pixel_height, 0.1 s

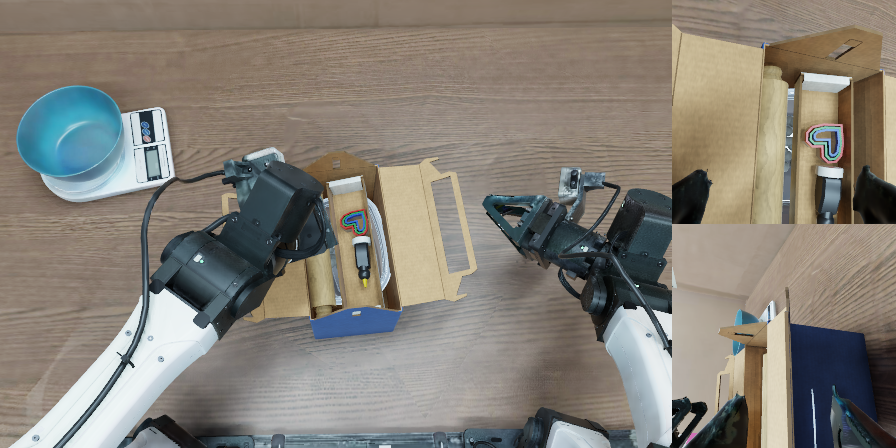R 206 710 291, -74 29 60, 39 92 4, 36. L -60 675 263, 17 80 57, 93 -32 18, 64. Camera 900, -1 93 36, 100 1 0

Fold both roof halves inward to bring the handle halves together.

R495209190500500500499 L270225225506500476499
